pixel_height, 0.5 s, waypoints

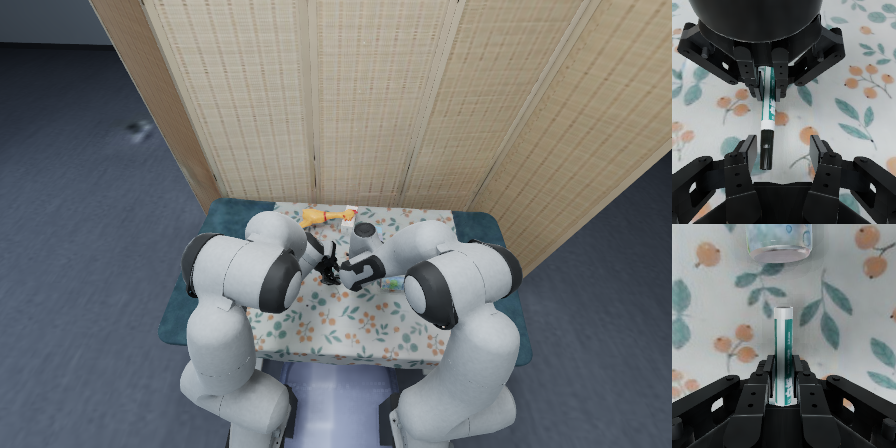R 109 1039 545, 1 100 2, -10 2 -99, 15. L 27 1010 535, 58 81 -7, -10 -2 -100, 48. Camera 1098, 2 79 62, 100 -2 0

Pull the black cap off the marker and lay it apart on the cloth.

R359277075498500502485 L339276074501500501499
